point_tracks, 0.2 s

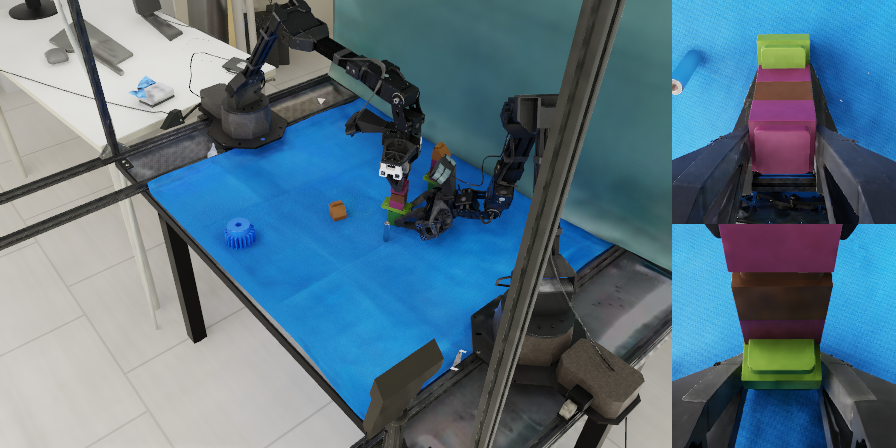R 148 -17 1382, -84 11 53, 38 -59 72, 31. L 139 -88 1327, 0 78 63, 38 -58 72, 31. Camera 891, 0 -77 -64
0: (451.3, 210.4, 1.318)
1: (398.0, 223.3, 1.363)
2: (404.8, 210.3, 1.400)
10: (403.3, 135.4, 1.252)
11: (403.2, 177.3, 1.346)
12: (396.1, 189.7, 1.309)

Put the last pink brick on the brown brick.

0: (451.3, 210.4, 1.318)
1: (399.1, 221.2, 1.369)
2: (403.8, 212.2, 1.394)
10: (402.8, 138.5, 1.256)
11: (401.1, 181.4, 1.345)
12: (396.2, 190.3, 1.319)
